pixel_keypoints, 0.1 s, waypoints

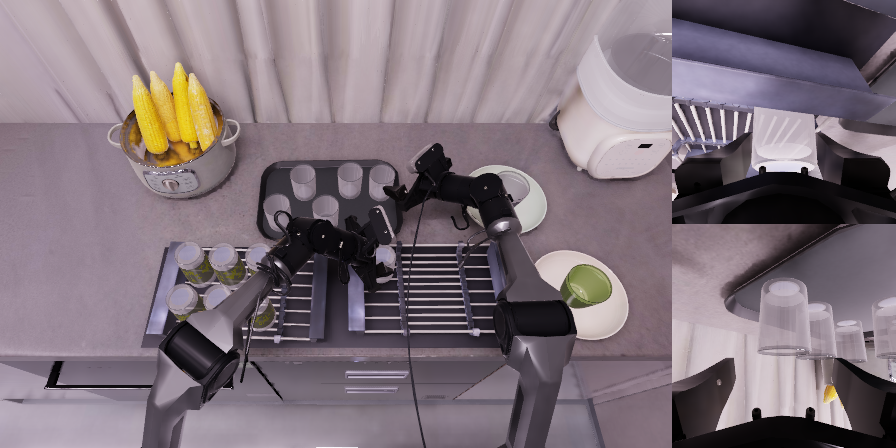R 146 -101 937, -61 -21 76, -68 63 -37, 83. L 96 73 873, 63 24 74, -26 -83 49, 58. Camera 859, -1 -51 -86

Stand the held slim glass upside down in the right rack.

R596443532570411530540453528 L511535499539524502552580496
